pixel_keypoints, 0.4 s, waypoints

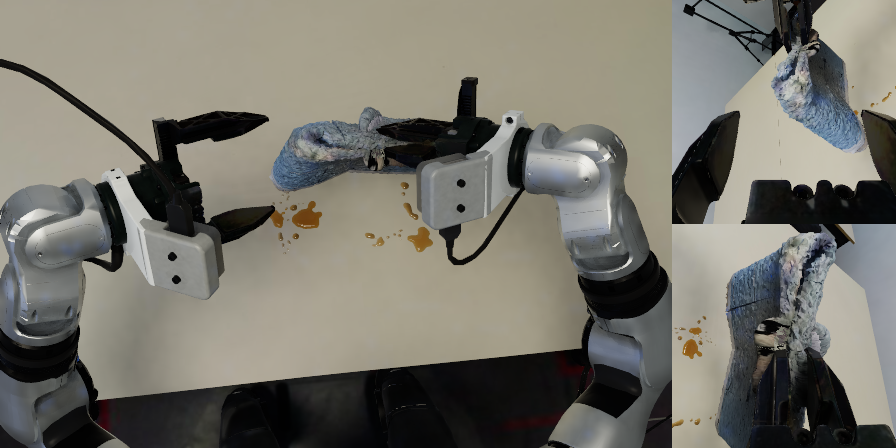R 46 -76 654, -84 -18 51, -6 -91 -41, 10. L -63 -46 606, 85 -30 43, 1 83 56, 81. Camera 905, 0 -28 -96

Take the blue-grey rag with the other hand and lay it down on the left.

R680400496551388493550356499 L343446539474453533471313544
